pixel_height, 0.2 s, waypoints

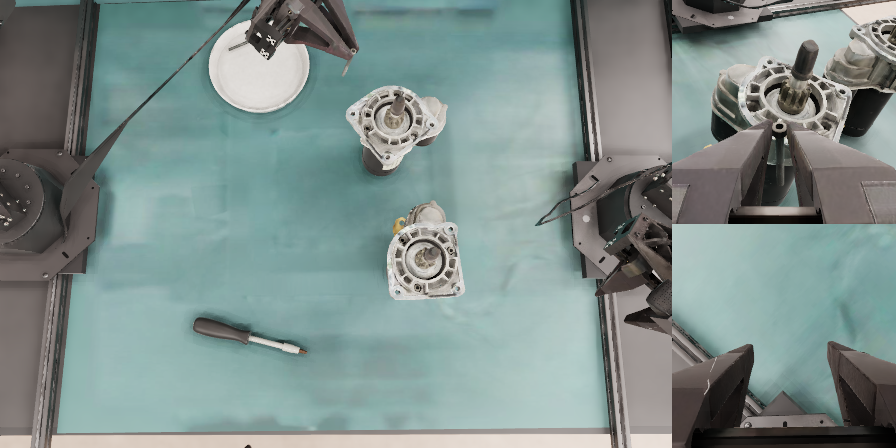R 340 598 22, -30 91 -29, -70 -1 71, 39. L 24 571 333, 77 28 -58, -53 -22 -82, 7. Camera 799, 2 98 19, 100 -2 0

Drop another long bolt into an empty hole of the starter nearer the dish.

R619304200501502500501 L373042241513509474493
